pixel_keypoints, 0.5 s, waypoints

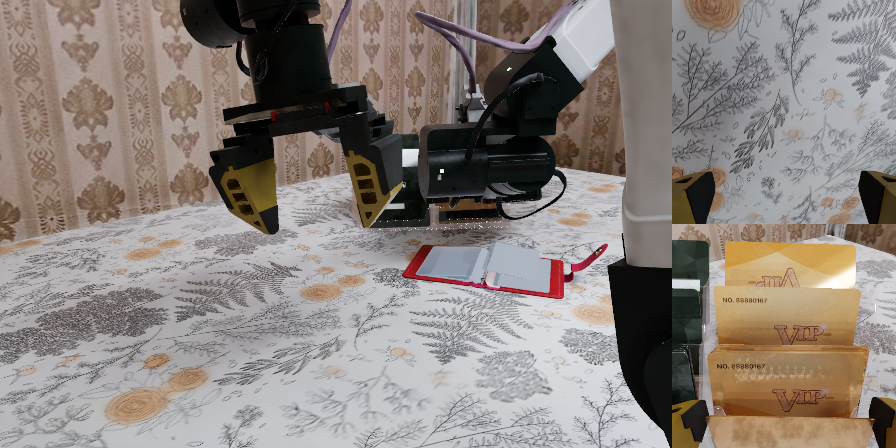R 179 -57 732, -4 1 100, 100 -6 4, 85. L -16 -9 424, 17 96 22, 91 -7 -40, 79. Camera 228, 0 -95 -30

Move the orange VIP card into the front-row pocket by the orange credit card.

R666424500593441500678435501 L451241500543474498423489502
